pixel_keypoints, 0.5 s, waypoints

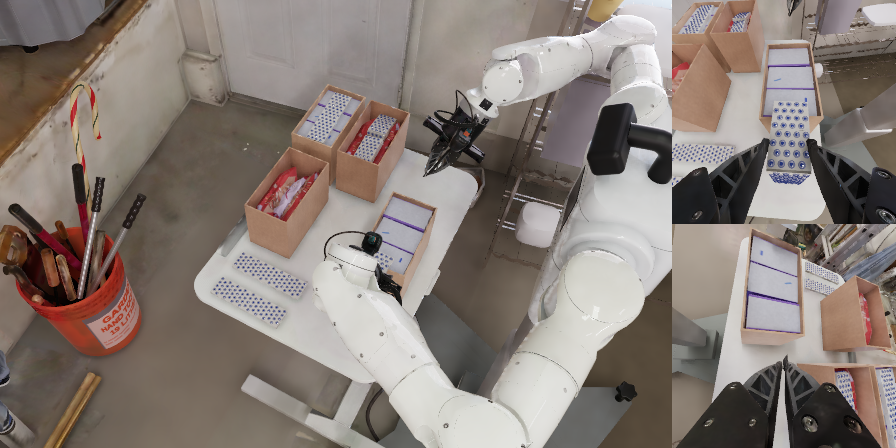R 203 -113 1331, -49 68 54, -84 -55 -6, 0. L 65 102 1173, 22 6 97, 91 36 -22, 46. Camera 1211, 0 -57 -82

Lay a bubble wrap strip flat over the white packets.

R623362500595428500587420500 L552512569572523563548509561
